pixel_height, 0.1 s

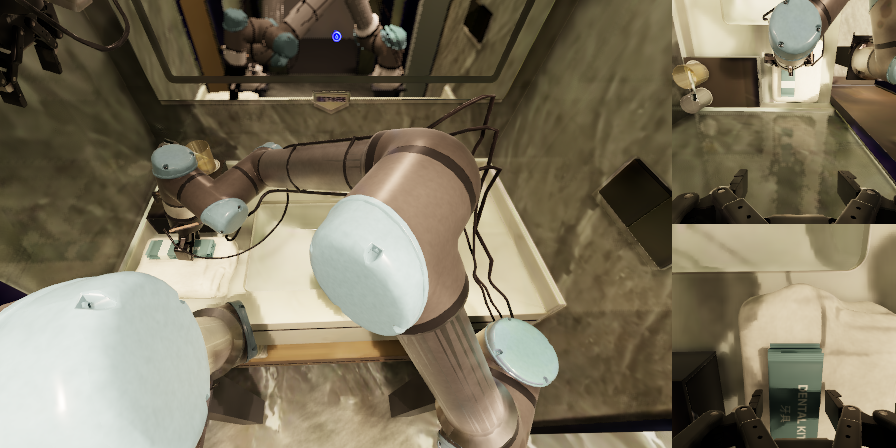R -370 664 413, -25 97 -1, 4 0 -100, 64. L -433 228 413, -37 93 -1, 5 0 -100, 88. Camera 751, 2 80 60, 100 -2 0

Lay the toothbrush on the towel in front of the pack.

R187238126500499501498 L036087523500500500500
